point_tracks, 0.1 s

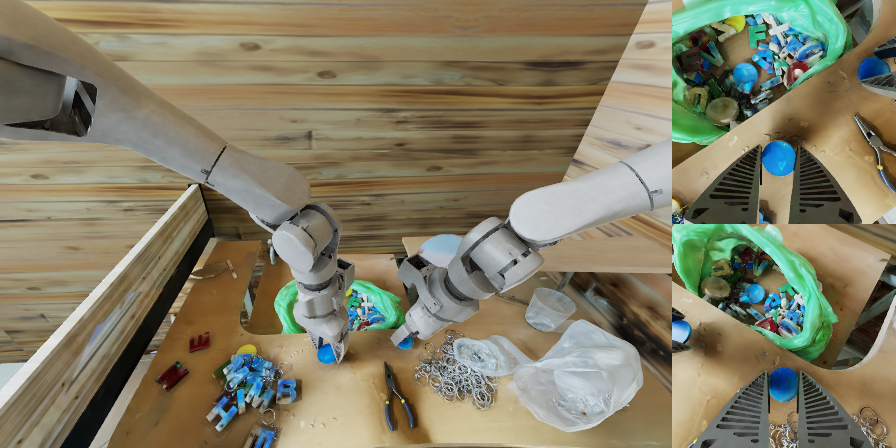R 153 253 617, -19 64 74, 83 -29 47, 38. L -15 275 594, 7 78 62, 85 28 -45, 45. Base. Camera 645, 0 -84 -54
0: (426.7, 314.3, 0.528)
1: (394.1, 341.4, 0.603)
2: (412.2, 329.0, 0.630)
10: (324.1, 318.4, 0.520)
11: (342.0, 356.8, 0.580)
12: (317.3, 342.3, 0.609)
base: (0.000, 0.000, 0.000)

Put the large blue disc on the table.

0: (426.7, 314.2, 0.528)
1: (394.8, 341.0, 0.604)
2: (411.7, 329.5, 0.629)
10: (324.1, 323.8, 0.521)
11: (340.1, 360.7, 0.583)
12: (318.9, 348.0, 0.608)
